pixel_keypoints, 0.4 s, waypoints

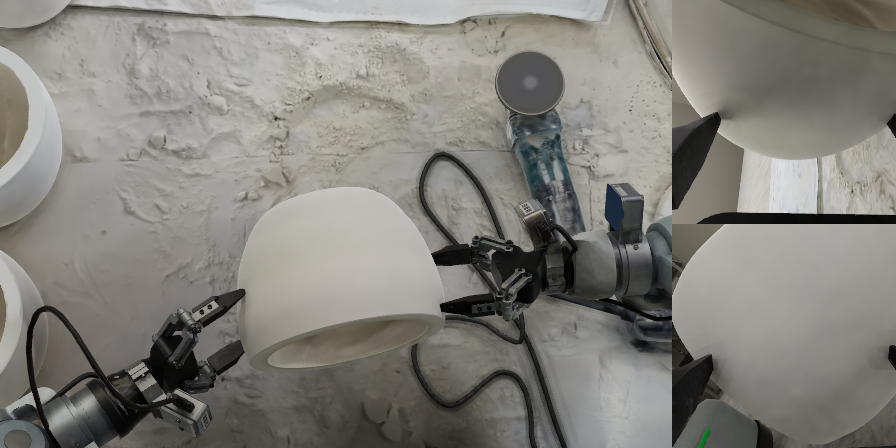R 100 66 1234, -99 11 -7, -11 -44 89, 101. L -94 99 1229, 80 -52 30, 4 55 83, 101. Camera 1461, 0 -26 -96

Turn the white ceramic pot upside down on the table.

R682557487589649495566544486 L334716503438661493425607484
